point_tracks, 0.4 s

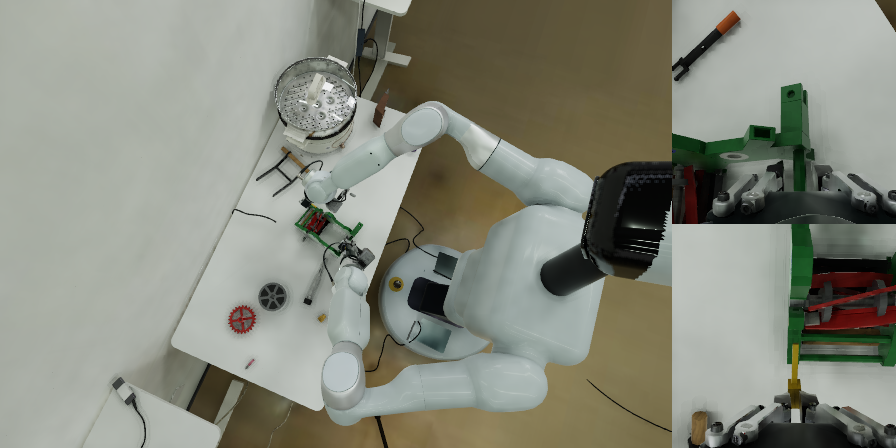R -111 -92 1329, -21 6 97, -61 77 -18, 10. L 49 58 1320, 2 -41 91, 72 64 27, 25. Camera 1336, 0 -23 -97
0: (311.4, 195.3, 1.212)
1: (309.3, 196.9, 1.332)
2: (304.4, 202.8, 1.326)
10: (349.6, 254.9, 1.210)
11: (353.3, 243.1, 1.326)
12: (344.8, 235.7, 1.314)

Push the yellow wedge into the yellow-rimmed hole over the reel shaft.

0: (311.4, 195.2, 1.212)
1: (308.4, 197.8, 1.331)
2: (305.1, 201.8, 1.327)
10: (349.7, 255.0, 1.211)
11: (351.1, 241.2, 1.323)
12: (347.3, 237.9, 1.318)
